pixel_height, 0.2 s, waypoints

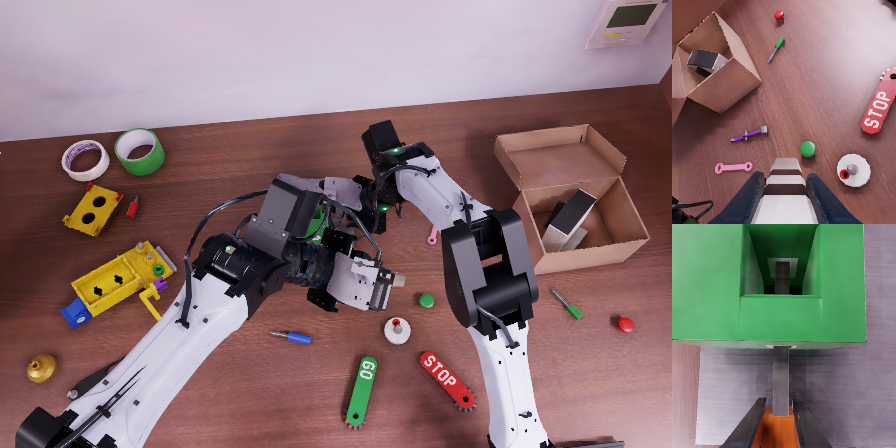R 2 881 469, -51 86 1, 2 0 100, 14. L 46 672 268, 81 58 6, -26 45 -85, 20. Camera 919, -2 88 47, 100 2 0

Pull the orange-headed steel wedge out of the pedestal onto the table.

R348222040500500501486 L379278247500500500480
